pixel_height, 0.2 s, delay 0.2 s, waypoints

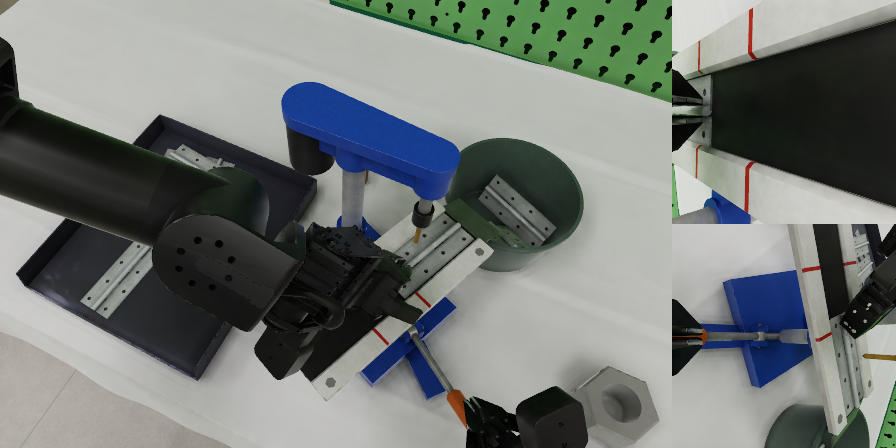R 163 652 133, -30 64 70, 92 0 39, 0. L 77 601 294, 49 76 42, -66 0 75, 7. Camera 772, 0 86 52, 100 0 0

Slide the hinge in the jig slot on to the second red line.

R475414119500499500500 L406265169500500500493
